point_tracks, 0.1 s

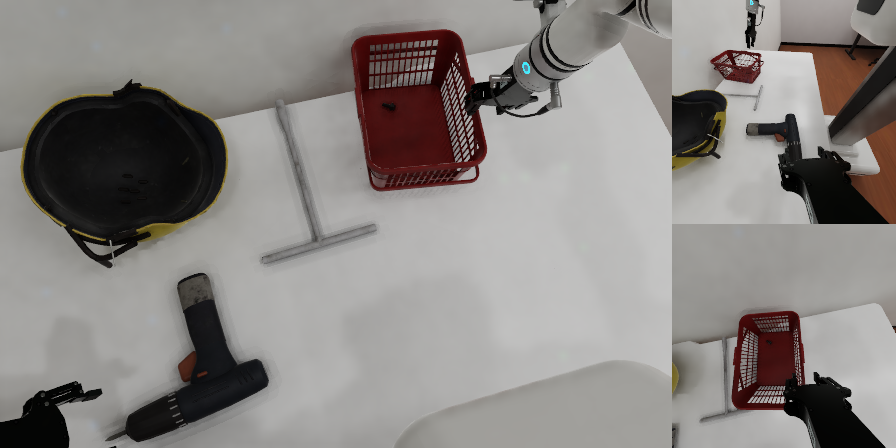R 213 -165 787, -14 11 98, 99 -6 15, 40. L -268 223 624, 57 7 82, 39 85 -34, 62. Camera 821, 0 -37 -93
0: (528.4, 75.3, 0.669)
1: (467.2, 107.3, 0.783)
2: (507.2, 106.3, 0.792)
10: (-22.0, 452.7, 0.525)
11: (104.6, 460.7, 0.609)
12: (86.7, 389.3, 0.638)

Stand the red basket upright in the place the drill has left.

0: (515.5, 86.9, 0.704)
1: (459.6, 115.9, 0.818)
2: (496.2, 115.0, 0.826)
10: (-22.0, 452.7, 0.525)
11: (104.7, 460.9, 0.609)
12: (86.7, 389.2, 0.638)
